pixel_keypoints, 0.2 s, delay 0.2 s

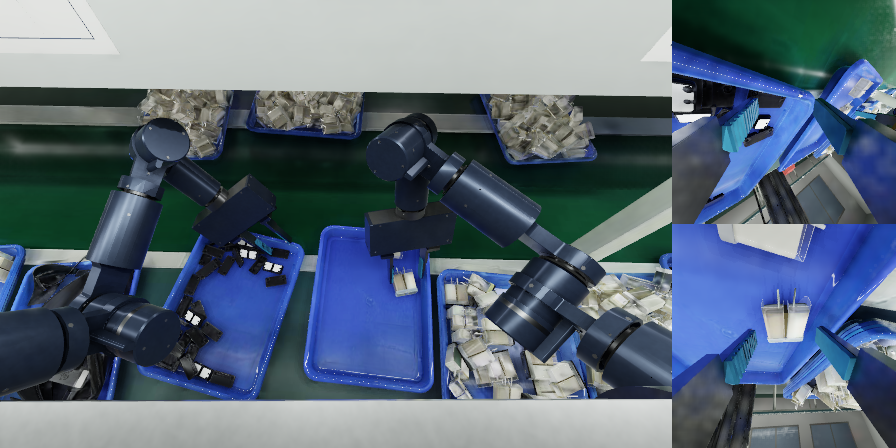R 147 106 674, 8 80 59, 99 -15 8, 59. L -132 45 717, 60 56 56, 79 -49 -36, 52. Base. Head 0 62. Camera 695, -1 -48 -88

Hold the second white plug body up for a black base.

R572508500552579500586570500 L401483497453520499432540496 B500500500 E500499
